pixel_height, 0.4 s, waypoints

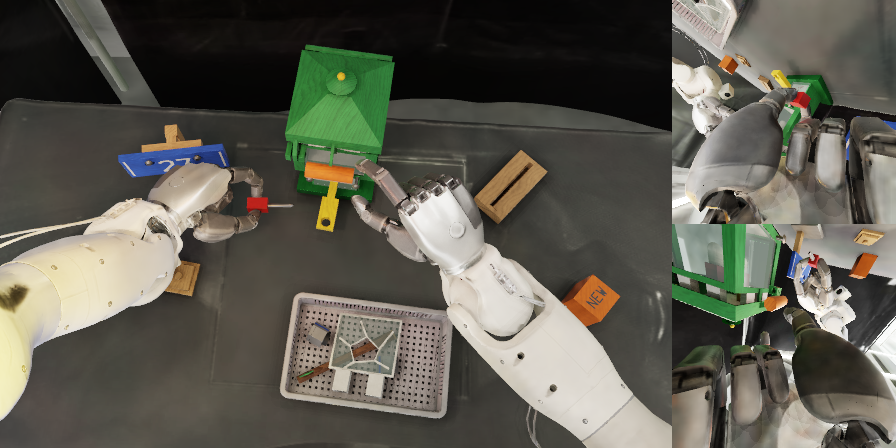R 36 734 288, -71 30 64, -7 87 -50, 42, tips -52 -68 200, -49 -120 200, -25 -77 96, -5 -80 91, 13 -87 82. L -116 847 299, 59 80 7, -7 -4 100, 14, tips -42 83 193, -42 106 193, -25 77 98, -4 79 93, 14 85 83. Camera 950, 0 95 30, 100 0 0

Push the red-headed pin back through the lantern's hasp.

R364184216500500500502t500499500i500500500r500500500 L240189141502507491486t500500500i500500500m500500500r500500500
